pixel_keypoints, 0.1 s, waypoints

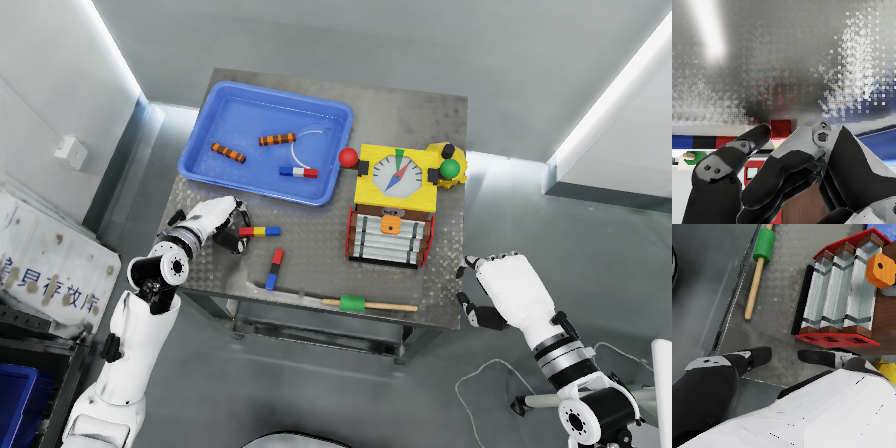R 195 98 688, -50 4 86, -12 -99 -3, 21, tips -5 115 210, -5 154 203, -15 117 145, -33 120 143, -51 125 142. L -174 14 861, 80 21 56, -3 -92 39, 19, tips 86 105 176, 87 155 180, 74 120 126, 90 120 117, 107 125 111. Camera 799, 0 -41 -91

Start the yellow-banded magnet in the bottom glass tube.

R690603499624613499621570499t500501499i500499500 L353491499413496501412528498t500501500i500499500
